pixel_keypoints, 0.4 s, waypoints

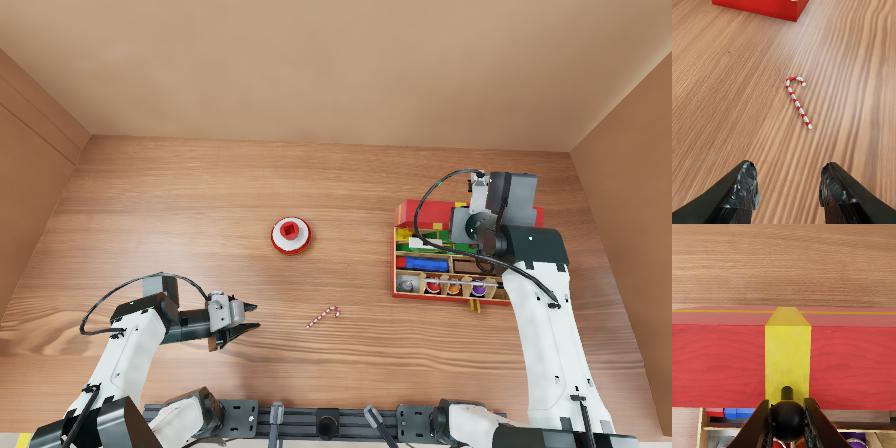R 266 -9 697, 4 -17 99, 100 6 -3, 17. L -177 198 719, 84 2 55, 26 86 -44, 27. Camera 862, -1 -45 -89

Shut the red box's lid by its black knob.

R647561507618538506633539506 L358650500419653502416624498
